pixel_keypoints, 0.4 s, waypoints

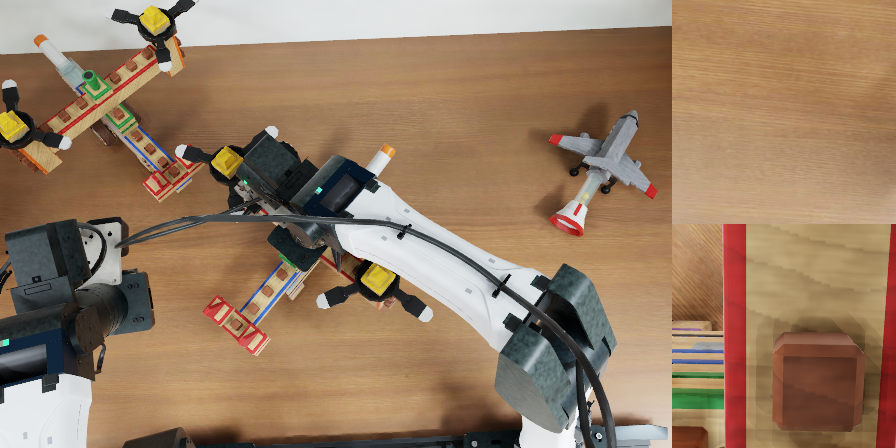R -41 12 784, -14 14 98, 63 -75 20, 31. L -259 86 703, -6 -6 100, 99 -14 5, 29. Camera 893, -1 -36 -93

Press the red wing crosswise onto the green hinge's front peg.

R481494499456540497486486501 L261632500317597500275607500
